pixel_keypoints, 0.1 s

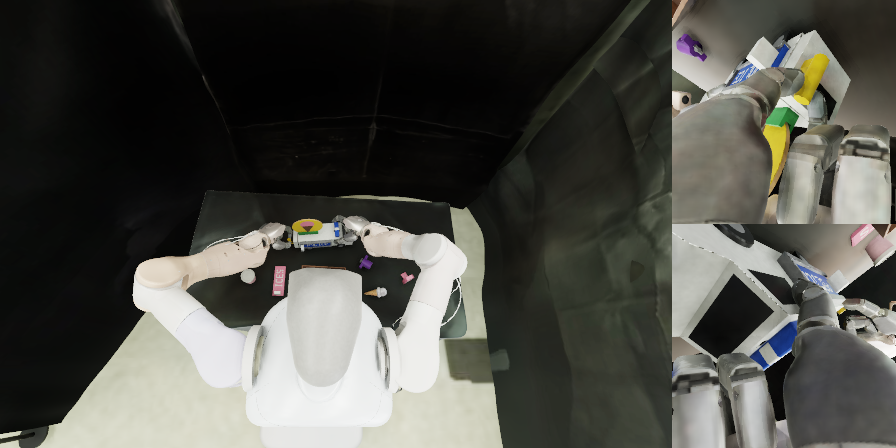R 6 41 1247, -60 39 70, 9 90 -43, 73, tips -57 -57 202, -56 -147 200, -22 -78 98, -3 -80 91, 16 -86 80. L -194 68 1214, 39 38 84, -9 -89 44, 11, tips -39 86 192, -39 106 192, -25 78 97, -3 80 93, 15 86 83. Camera 1219, 2 -44 -90

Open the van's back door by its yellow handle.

R519498500500503497502526504i500501500 L437508501453520498454526503
